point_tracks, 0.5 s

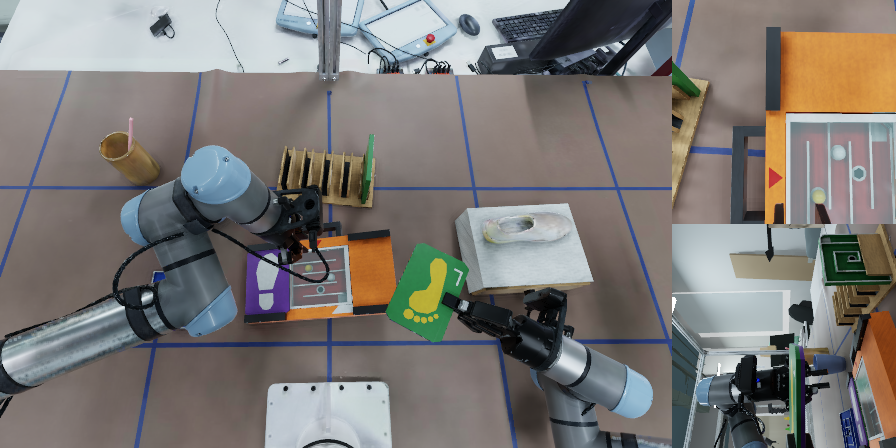R 200 136 592, -88 -44 15, -3 37 93, 7. L -72 41 713, 29 34 89, 6 93 -37, 27. Camera 820, 2 -35 -94
0: (515.1, 334.6, 0.573)
1: (452.2, 299.9, 0.579)
2: (446.9, 302.4, 0.604)
10: (276.7, 223.6, 0.606)
11: (302.2, 253.7, 0.704)
12: (301.8, 232.6, 0.722)

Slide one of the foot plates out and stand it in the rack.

0: (515.0, 334.6, 0.573)
1: (451.4, 300.2, 0.582)
2: (447.6, 302.0, 0.601)
10: (272.8, 259.4, 0.589)
11: (296.2, 283.9, 0.690)
12: (295.8, 261.4, 0.707)
